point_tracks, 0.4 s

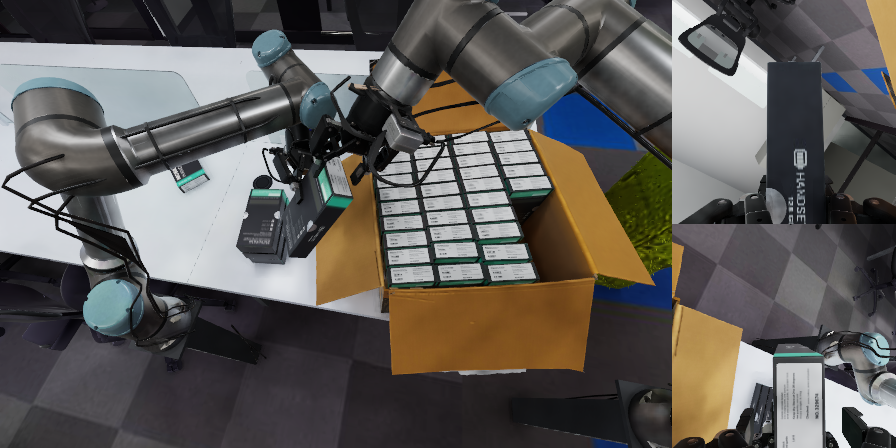R -2 -83 533, -47 57 68, -86 -10 -51, 74. L -51 -50 610, 14 90 -41, 86 9 51, 41. Camera 879, -10 -48 -87
0: (372.8, 120.9, 0.452)
1: (357.2, 180.6, 0.557)
2: (310.8, 171.0, 0.509)
10: (304.0, 150.3, 0.660)
11: (323.5, 200.7, 0.626)
12: (296.0, 196.5, 0.595)

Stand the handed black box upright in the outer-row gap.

0: (372.2, 122.0, 0.453)
1: (341.3, 178.0, 0.542)
2: (327.8, 175.2, 0.528)
10: (304.1, 150.3, 0.660)
11: (314.9, 199.3, 0.616)
12: (305.4, 197.9, 0.605)
